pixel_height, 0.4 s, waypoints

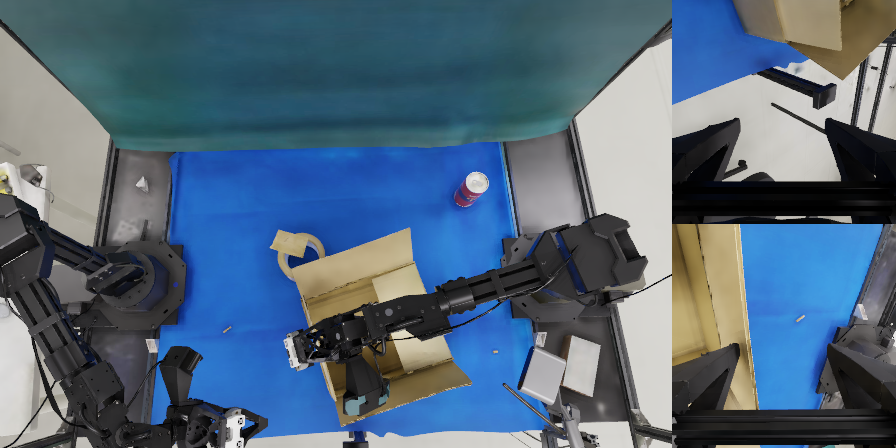R -52 799 -6, -53 83 -18, -79 -56 -25, 65. L -145 759 -119, 68 73 3, 73 -68 0, 64. Camera 1006, 0 96 27, 100 0 0

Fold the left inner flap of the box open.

R295353207500500501500 L249419247500500500501
